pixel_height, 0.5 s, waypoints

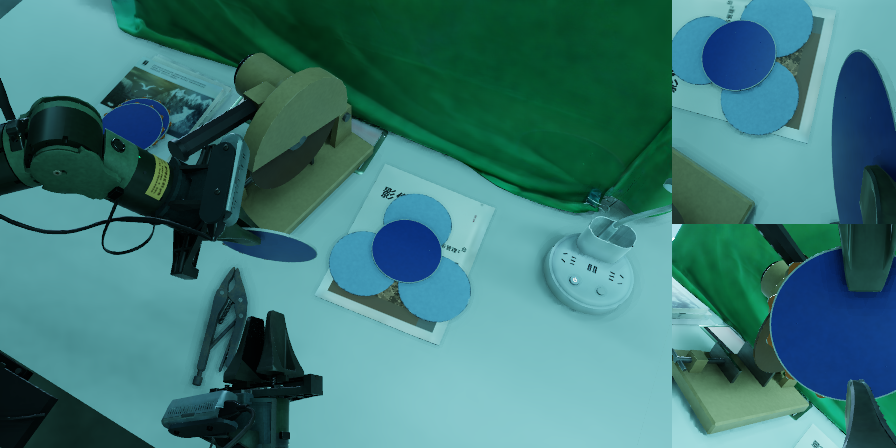R -76 589 186, -2 -5 100, 81 -58 -1, 25. L -96 548 283, 60 80 3, -14 14 -98, 3. Camera 829, 1 88 47, 100 -1 0

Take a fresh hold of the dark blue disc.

R265327239500500500501 L249238280582611503497
